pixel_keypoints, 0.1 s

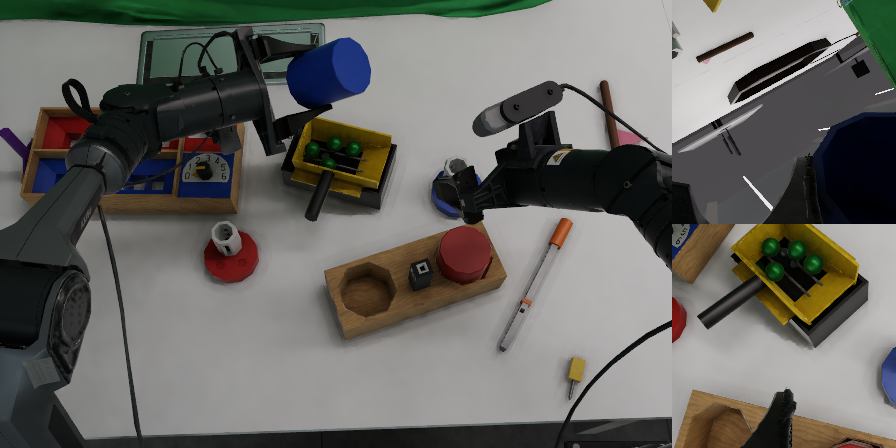R 156 -57 741, -48 -10 87, 83 -39 40, 87. L -28 -171 782, 85 -30 43, -26 -96 -14, 64. Camera 858, -4 -39 -92

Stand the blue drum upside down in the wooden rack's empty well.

R688363468558355435630343471 L368284438453188436471282454
